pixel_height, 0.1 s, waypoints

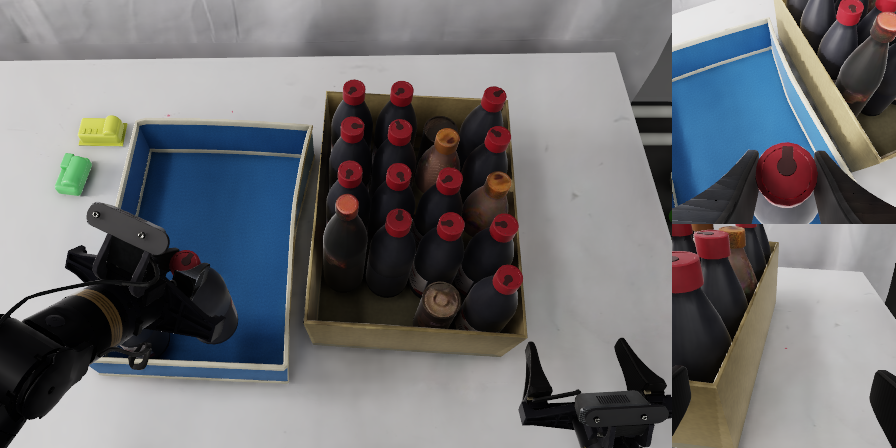R 290 699 190, -4 26 97, 100 -2 5, 100. L -154 587 250, 32 69 65, 89 1 -45, 31. Camera 865, 1 89 46, 100 -1 0

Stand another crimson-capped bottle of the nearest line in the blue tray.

R578354166 L167282243500495500469
